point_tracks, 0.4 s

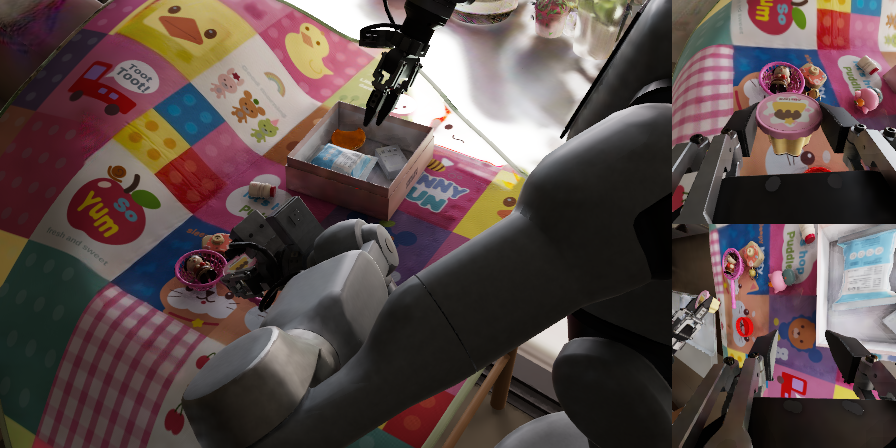R 61 -166 1360, -42 85 32, 42 -12 90, 50. L -140 62 1223, -55 6 83, 64 -61 47, 56. Camera 959, 0 -75 -66
0: (407.3, 50.8, 1.322)
1: (365.4, 120.1, 1.329)
2: (382.3, 119.4, 1.391)
10: (279.7, 266.0, 1.123)
11: (256.4, 250.7, 1.241)
12: (219.6, 284.3, 1.206)

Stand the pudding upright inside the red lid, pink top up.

0: (407.3, 50.8, 1.322)
1: (365.3, 120.1, 1.328)
2: (382.4, 119.4, 1.392)
10: (328.7, 298.5, 1.123)
11: (297.1, 261.1, 1.226)
12: (275.8, 271.0, 1.212)
